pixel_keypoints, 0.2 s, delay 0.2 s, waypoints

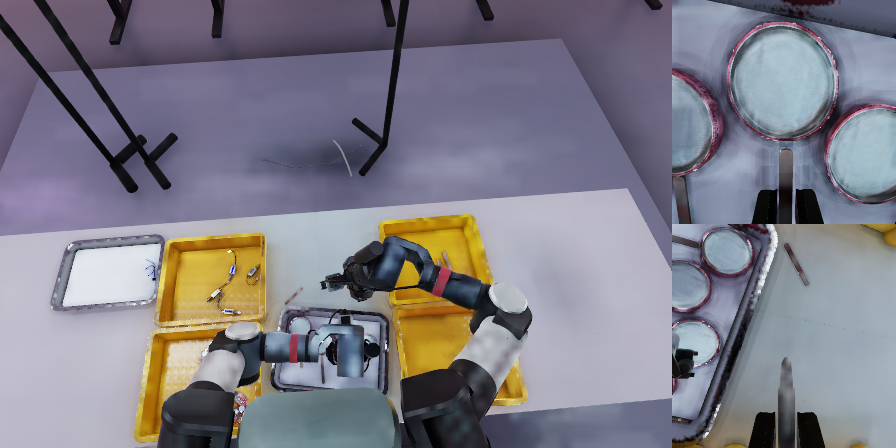R 40 169 1149, -35 32 88, -26 -94 24, 10. L 35 389 1198, 0 33 94, 100 -7 3, 7. Camera 1274, -1 -49 -87

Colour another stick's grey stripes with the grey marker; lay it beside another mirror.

R531574499514592500512582498 L513693514514695513508696513
